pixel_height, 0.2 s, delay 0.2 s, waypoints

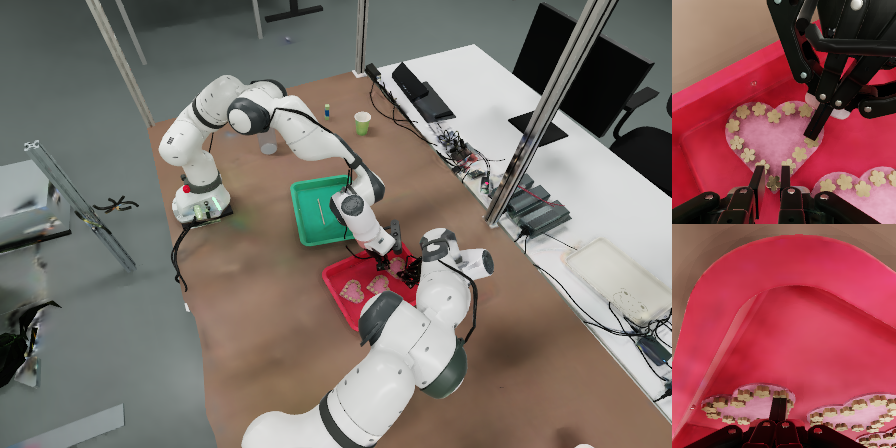R 226 1173 677, -56 76 32, -49 0 -87, 0. L 178 1169 715, 38 93 0, -2 1 -100, 16. Camera 1196, 0 79 61, 100 0 0

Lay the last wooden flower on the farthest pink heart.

R400276019500500499501 L383262048499499502501
